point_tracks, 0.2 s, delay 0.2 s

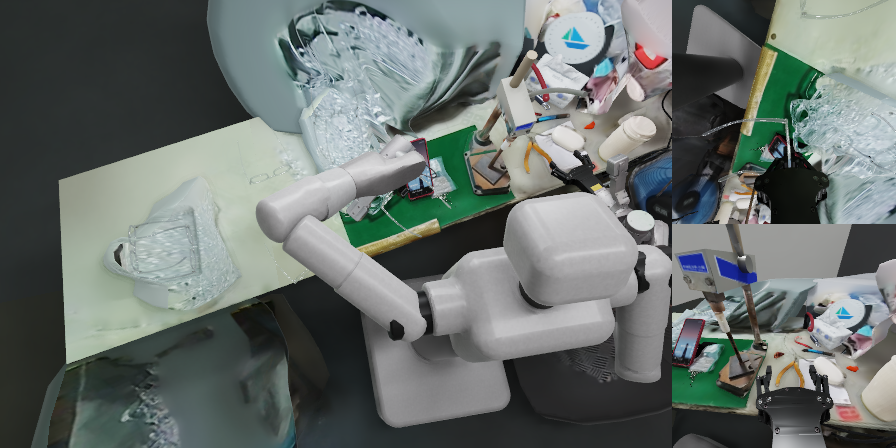R 635 -174 1307, -40 -74 54, 91 -41 11, 70. L 158 -92 1290, 11 23 97, -72 -65 24, 4. Camera 1333, 0 -30 -95
0: (596.4, 191.4, 1.242)
1: (552.1, 167.3, 1.302)
2: (579.8, 154.5, 1.312)
10: (394.2, 175.9, 1.174)
11: (390.7, 187.6, 1.293)
12: (397.3, 193.1, 1.287)

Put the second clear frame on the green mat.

10: (399.6, 184.7, 1.174)
11: (392.5, 199.9, 1.290)
12: (397.2, 205.4, 1.284)
